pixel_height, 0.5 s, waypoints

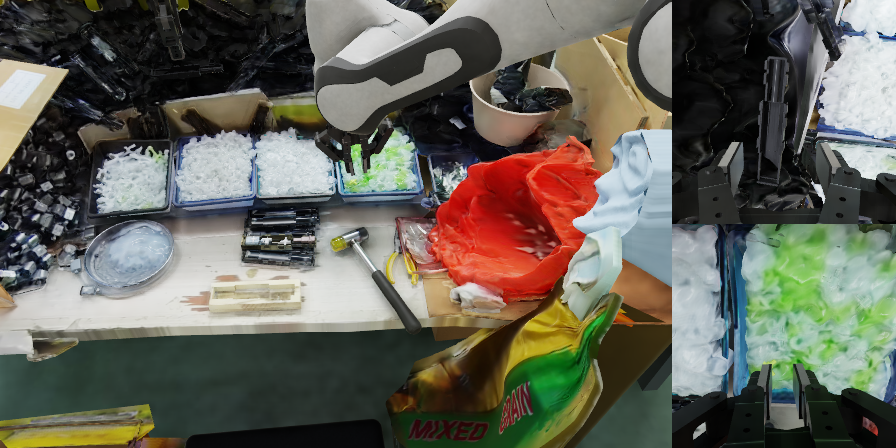R 25 630 742, 10 99 11, 98 -11 14, 16. L -277 465 872, -2 99 16, 20 16 -97, 50. Camera 727, -1 72 69, 100 2 0

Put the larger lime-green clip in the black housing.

R358167097477454501493 L176040262500500500499
